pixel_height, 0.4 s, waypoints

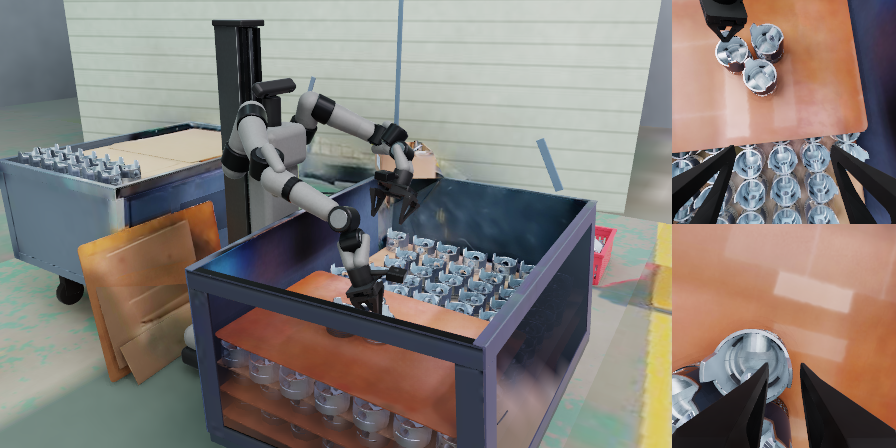R 97 705 1279, 35 93 -15, -34 -2 -94, 30. L 143 544 1556, -36 84 -41, -78 -3 62, 89. Camera 866, 0 34 94, 100 0 0

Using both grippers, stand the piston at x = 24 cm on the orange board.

R363286230498500501502 L389215324500499501501
